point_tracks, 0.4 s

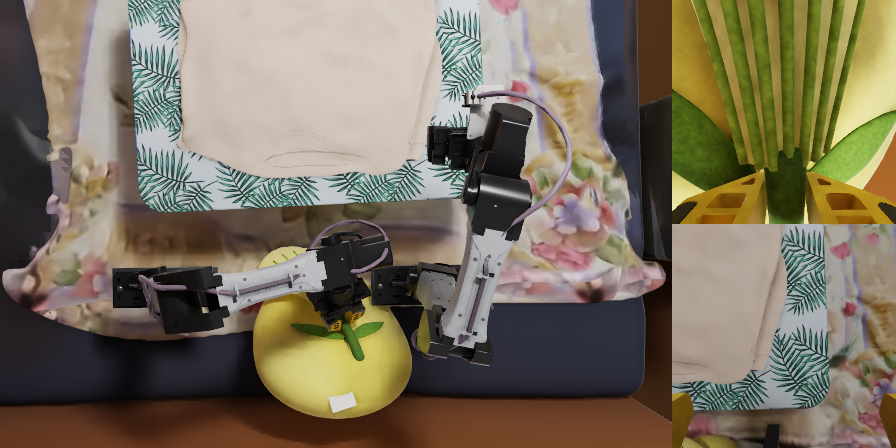R 218 -149 1200, -2 -48 87, 100 -3 1, 94. L 12 180 1390, 10 70 71, 90 -36 23, 17. Camera 1782, 1 2 -100
0: (486.5, 162.1, 1.095)
1: (436.4, 132.3, 1.200)
2: (507.2, 130.5, 1.201)
10: (336.2, 279.4, 1.305)
11: (351.4, 316.9, 1.395)
12: (333.4, 324.7, 1.386)

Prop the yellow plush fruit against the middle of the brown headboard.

10: (336.0, 280.5, 1.329)
11: (343.9, 326.8, 1.404)
12: (334.9, 331.1, 1.396)
